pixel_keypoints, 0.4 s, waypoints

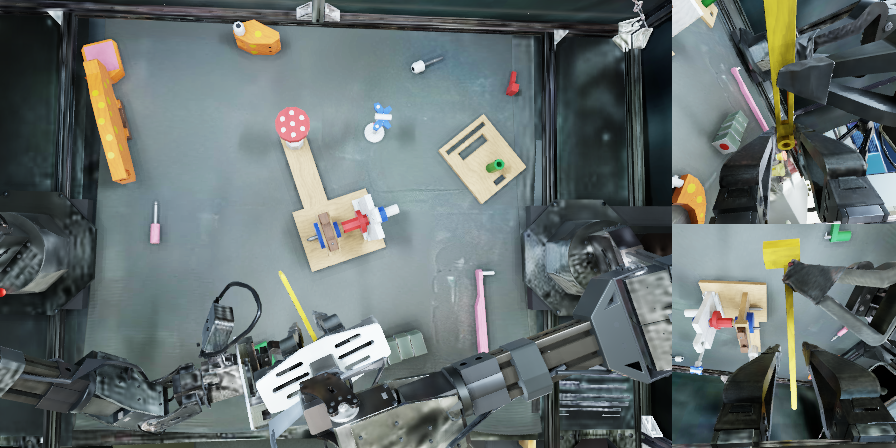R -37 132 617, -22 -21 95, -91 40 -12, 20. L -22 188 649, 95 -21 23, 29 31 -91, 15. Camera 846, 6 -5 -100

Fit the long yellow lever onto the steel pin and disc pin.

R500758399491665419465685419 L398741499487709510482698489
